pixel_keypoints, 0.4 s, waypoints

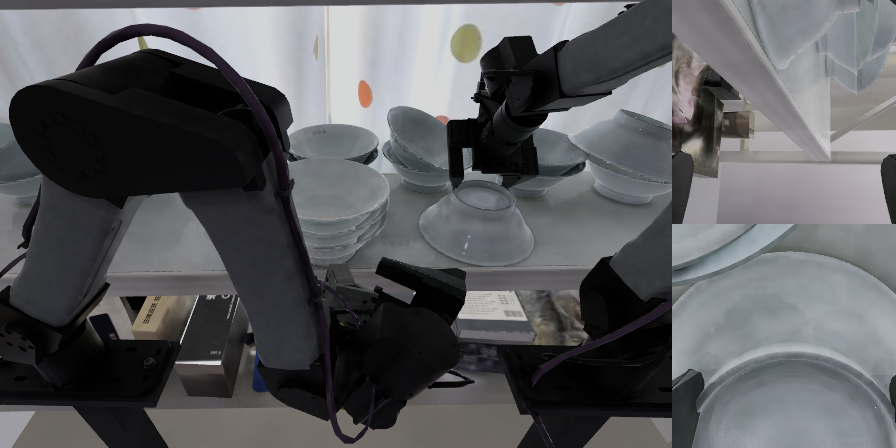R 261 -77 652, 5 21 98, 100 0 -6, 86. L 140 100 478, 41 -44 80, 21 -81 -55, 86. Camera 408, -1 -81 -59

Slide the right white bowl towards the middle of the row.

R671416492612450494675450495 L595716513627567503601653509
